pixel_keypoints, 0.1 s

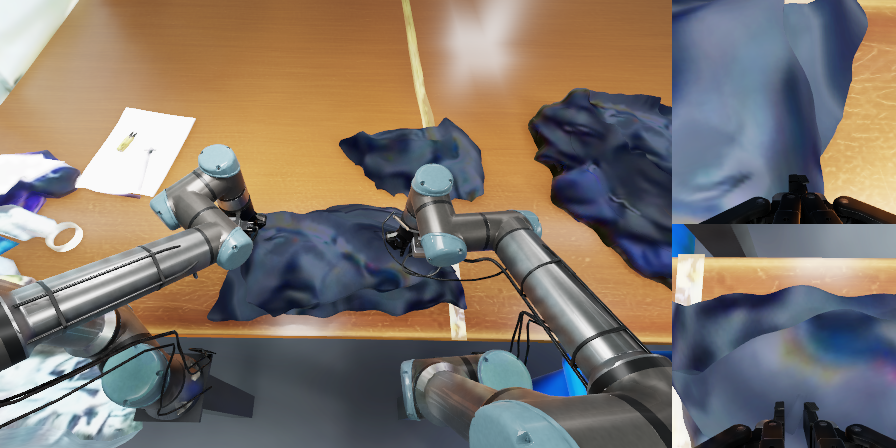R 191 74 950, 0 52 85, -100 -1 0, 19. L -247 28 976, -2 51 86, -100 -1 -2, 0. Camera 1004, 1 -51 -86

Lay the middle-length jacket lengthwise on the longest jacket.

R578511503574544503566543503 L403484504410518503416518503
